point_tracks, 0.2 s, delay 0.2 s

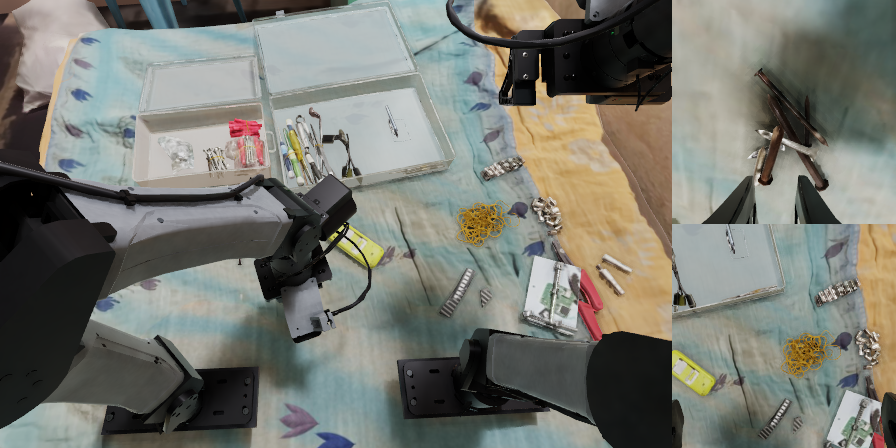R 239 -146 407, -2 1 100, 100 -1 2, 98. L -65 105 609, -3 46 89, -93 30 -19, 22. Camera 629, 2 -48 -88
0: (643.9, 36.4, 0.287)
1: (498.2, 93.4, 0.406)
2: (602.7, 92.7, 0.409)
10: (291.2, 260.0, 0.502)
11: (284.7, 291.2, 0.605)
12: (308.5, 282.8, 0.613)

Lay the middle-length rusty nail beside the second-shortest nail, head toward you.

0: (643.9, 36.4, 0.287)
1: (498.1, 93.4, 0.406)
2: (602.7, 92.8, 0.409)
10: (292.8, 265.5, 0.513)
11: (287.8, 297.7, 0.614)
12: (311.6, 288.3, 0.622)
